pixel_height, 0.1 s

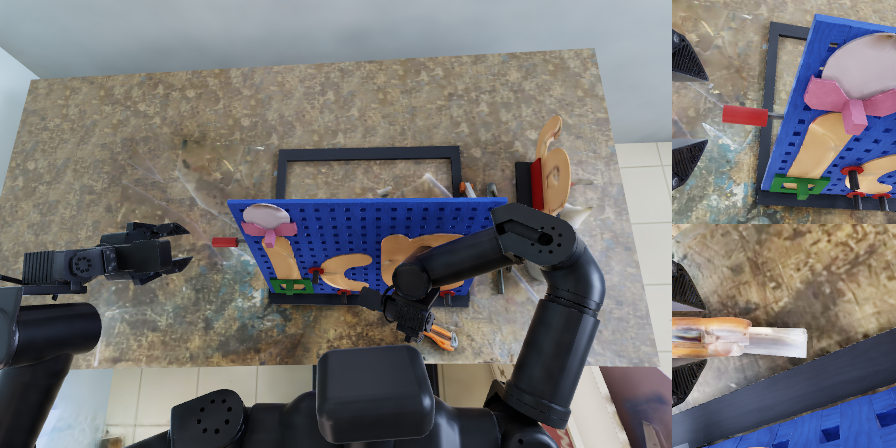R 120 1103 41, 23 97 -9, 41 -1 91, 37. L -377 745 185, 25 91 33, 7 32 -94, 44. Camera 1127, -9 95 28, 100 9 0

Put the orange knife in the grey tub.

R422328023500501500463 L183246382500500500501
